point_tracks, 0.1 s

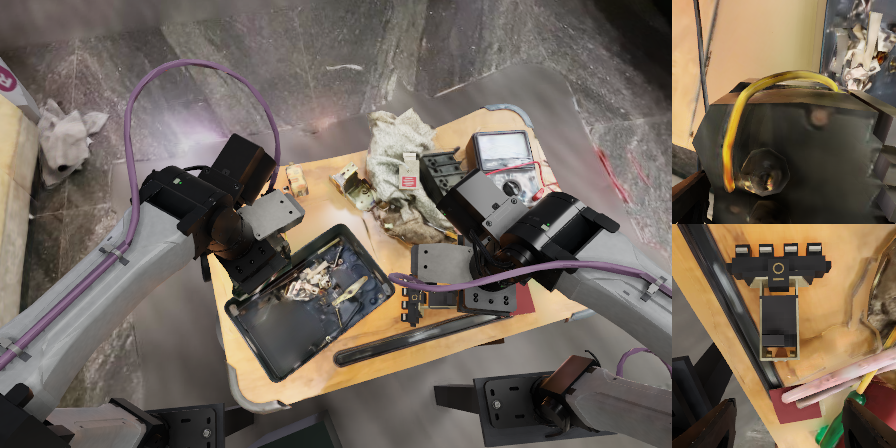R 193 86 670, -4 31 95, 9 -95 32, 53. L -127 42 694, 9 26 96, 64 72 -25, 78. Camera 798, 0 -33 -95
0: (499.8, 264.1, 0.557)
1: (469.0, 308.3, 0.659)
2: (468.7, 258.7, 0.682)
10: (225.8, 232.9, 0.579)
11: (271.1, 276.6, 0.682)
12: (232.4, 228.3, 0.707)

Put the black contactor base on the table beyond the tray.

0: (499.9, 264.1, 0.555)
1: (469.0, 309.1, 0.657)
2: (468.7, 258.4, 0.681)
10: (216.8, 208.2, 0.579)
11: (261.9, 253.5, 0.683)
12: (233.6, 206.6, 0.707)
